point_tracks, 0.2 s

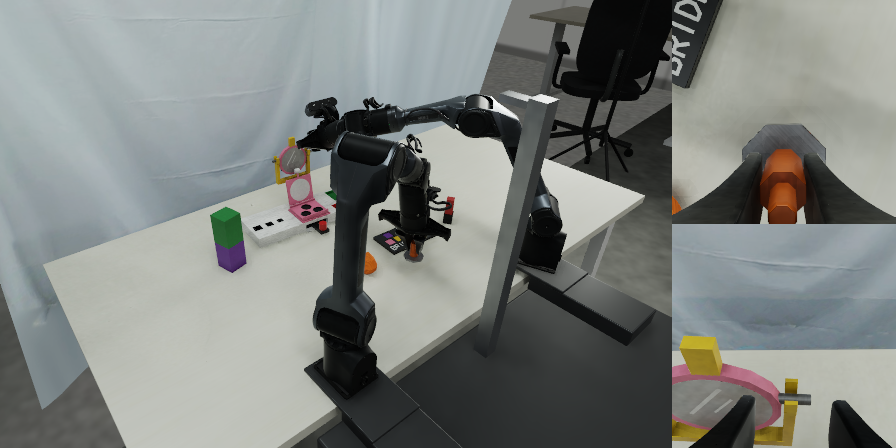R -58 -217 1274, -49 3 87, 83 -30 48, 33. L 180 49 1104, 14 70 70, 85 28 -45, 18. Camera 722, 0 -84 -54
0: (336.5, 133.2, 1.170)
1: (305.4, 144.0, 1.262)
2: (322.5, 139.6, 1.287)
10: (413.4, 207.6, 1.020)
11: (422.4, 248.1, 1.096)
12: (407.1, 243.1, 1.113)

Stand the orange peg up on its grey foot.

0: (336.5, 133.2, 1.170)
1: (305.4, 144.1, 1.262)
2: (322.6, 139.5, 1.287)
10: (425.3, 215.4, 1.038)
11: (431.5, 253.5, 1.117)
12: (422.2, 249.9, 1.129)
